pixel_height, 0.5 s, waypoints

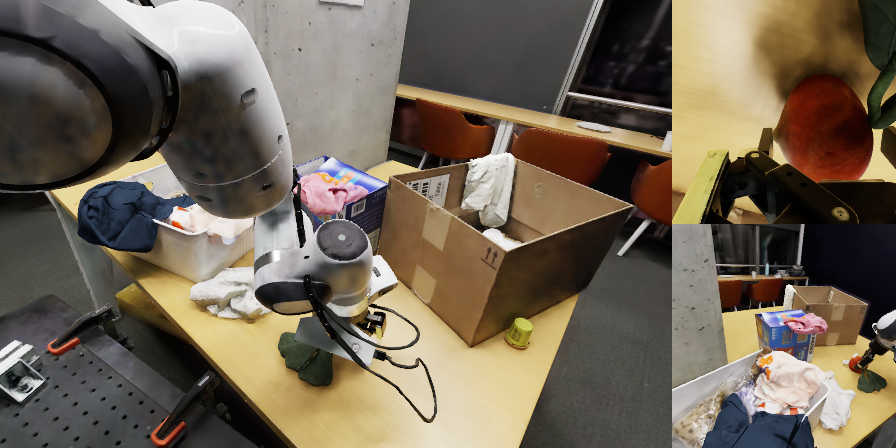R 69 571 526, 13 91 38, -94 -1 33, 85. Camera 606, 4 51 86, 100 -7 0

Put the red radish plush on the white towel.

R350328035499500501436
